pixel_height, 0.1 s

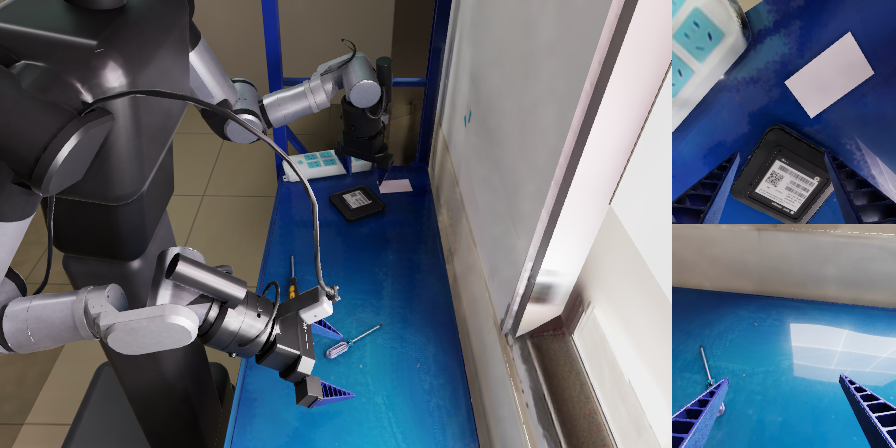R 13 673 463, 81 58 11, 14 -1 -99, 103. L 74 735 1049, 11 98 16, 87 -2 -49, 81. Camera 786, 0 65 76, 100 0 0

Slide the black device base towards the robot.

L366178049499497502499
